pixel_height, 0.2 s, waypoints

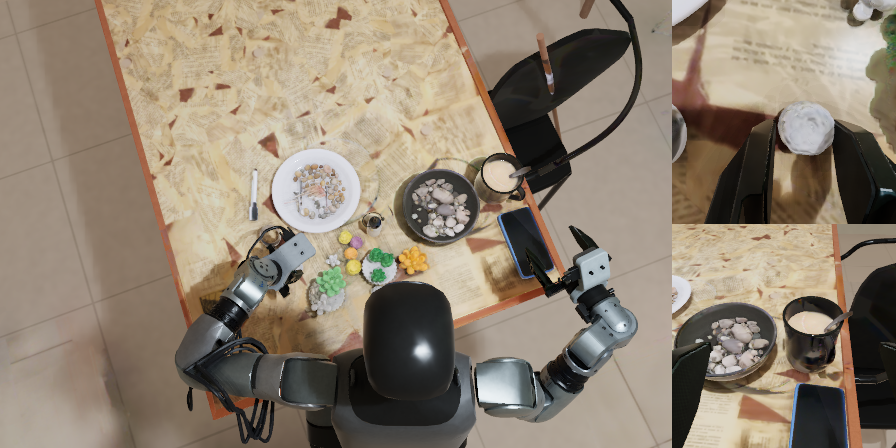R 367 1102 264, -43 27 86, 90 4 43, 82. L -82 1293 259, 38 89 27, 59 -1 -81, 26. Camera 1311, 0 97 26, 100 0 0

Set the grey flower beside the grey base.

R552242209 L295267027500501500513
